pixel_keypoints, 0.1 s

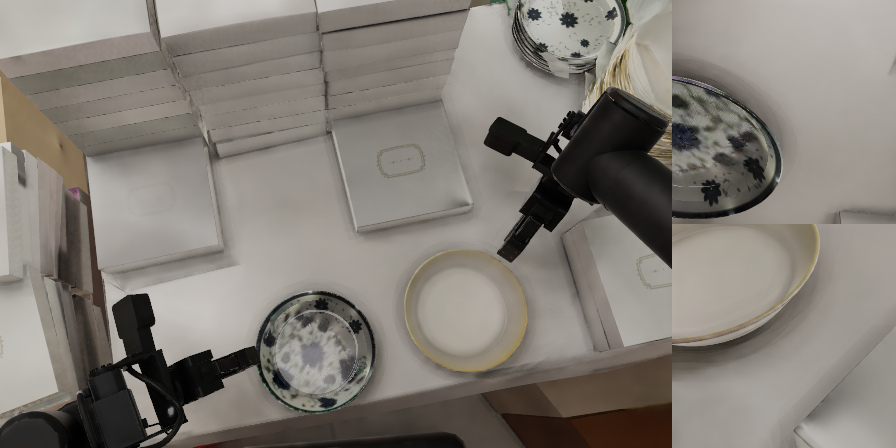R 272 33 944, -34 68 65, 47 -47 74, 31. L -136 198 884, 58 -8 81, 71 -43 -56, 29. Camera 987, 0 -28 -96

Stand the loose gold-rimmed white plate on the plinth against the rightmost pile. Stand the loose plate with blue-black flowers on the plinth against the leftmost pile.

R719449500671543502678521498 L335764508412721508394737504
